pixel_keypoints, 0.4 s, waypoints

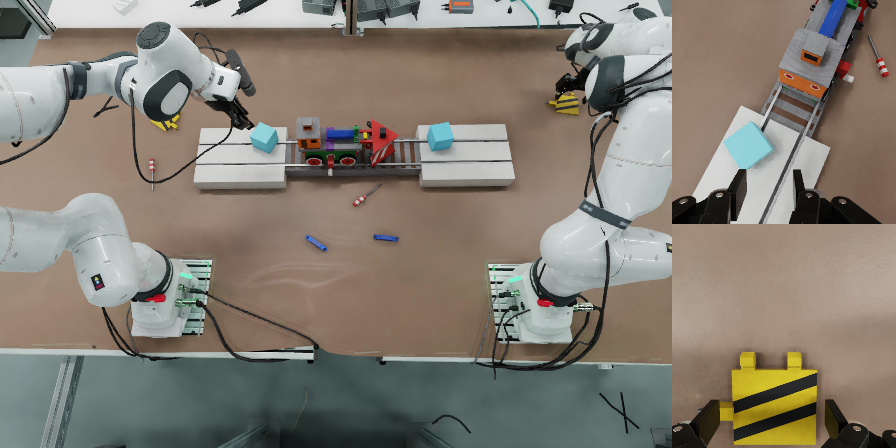R 801 -425 1362, -2 34 94, 99 16 -4, 87. L -242 -282 1071, 30 21 93, 43 84 -32, 41. Camera 1157, -2 -36 -93

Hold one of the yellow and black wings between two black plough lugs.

R752279506717310506746316506 L386310500415355501408333499
